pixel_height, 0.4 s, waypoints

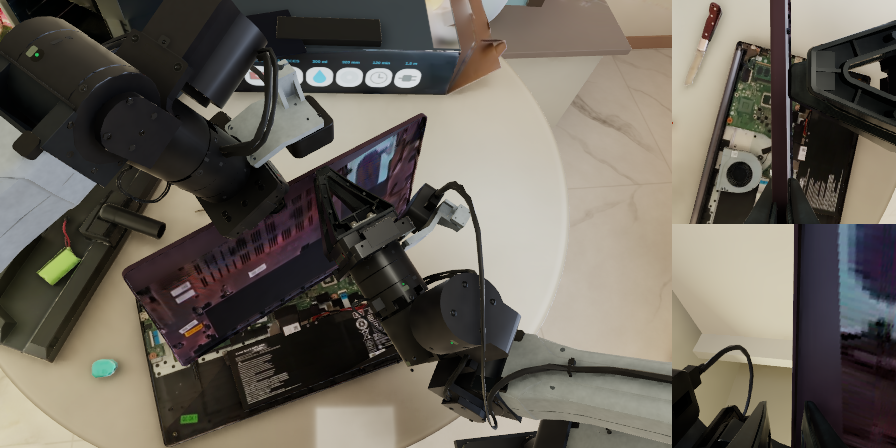R 14 420 274, -53 -22 82, -13 98 18, 18. L -41 432 260, 42 88 21, 56 -8 -82, 6. Camera 713, 5 88 48, 100 -5 0

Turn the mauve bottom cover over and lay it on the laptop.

R404210271480511497499 L270195290513502506494
